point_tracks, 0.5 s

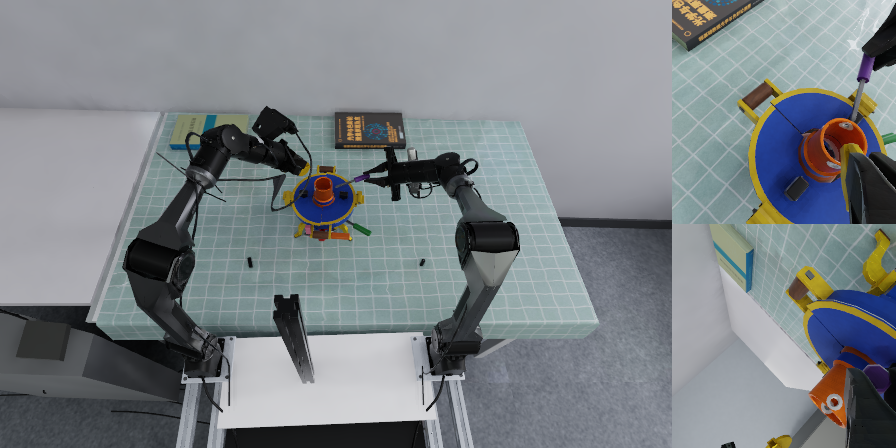R 92 -132 973, -83 2 56, 19 95 24, 14. L -89 -152 873, 60 6 80, 64 57 -52, 3. Camera 968, 2 -52 -85
0: (410.9, 171.5, 0.905)
1: (368.4, 169.7, 0.969)
2: (370.5, 182.1, 0.977)
10: (262.8, 151.1, 0.777)
11: (302.7, 164.5, 0.867)
12: (297.2, 160.0, 0.879)

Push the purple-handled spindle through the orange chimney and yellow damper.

0: (410.9, 171.6, 0.905)
1: (368.8, 172.4, 0.970)
2: (370.0, 179.6, 0.975)
10: (280.3, 150.4, 0.800)
11: (319.2, 168.7, 0.882)
12: (316.7, 163.0, 0.892)
